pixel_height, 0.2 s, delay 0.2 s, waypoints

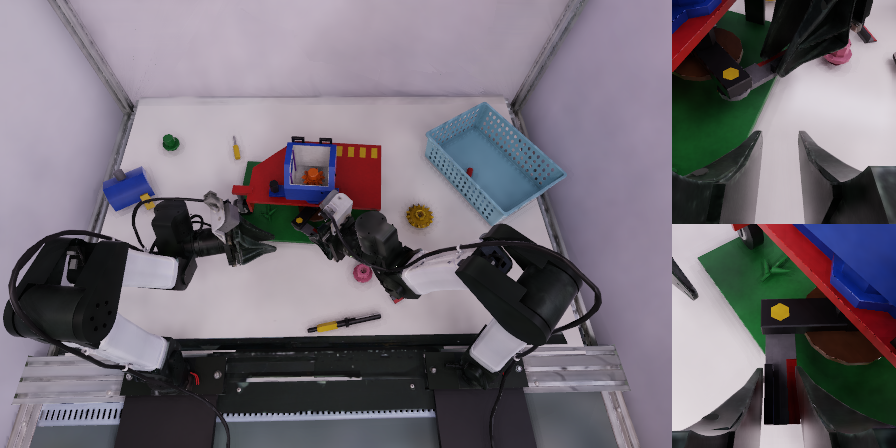R -34 759 376, -76 31 57, 60 2 80, 23. L -138 744 348, 97 11 23, 24 -10 -96, 24. Camera 837, 1 88 47, 100 -1 0

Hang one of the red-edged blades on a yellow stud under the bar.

R329237078509504498477 L269241092500499500499
